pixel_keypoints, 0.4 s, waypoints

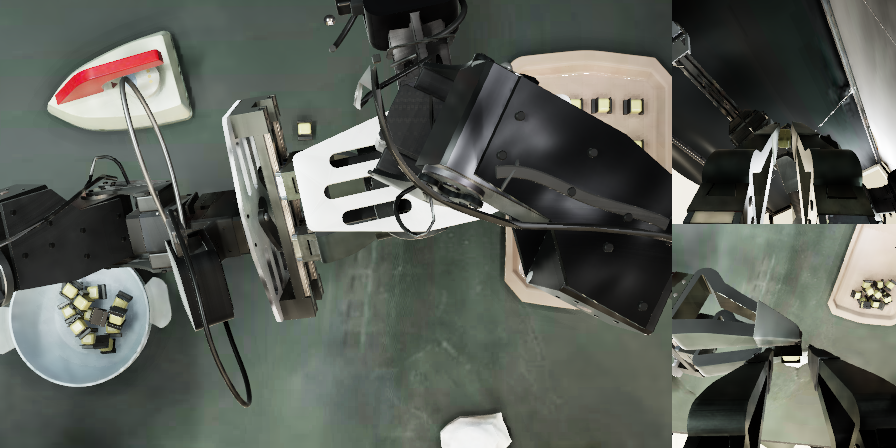R 56 -20 595, 0 7 100, 98 -22 2, 29. L 50 -21 613, 96 -7 -27, -18 -90 -40, 17. Camera 861, 0 -7 -100

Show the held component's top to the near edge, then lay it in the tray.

R610417499572458500603448499 L406470500574429505579473495
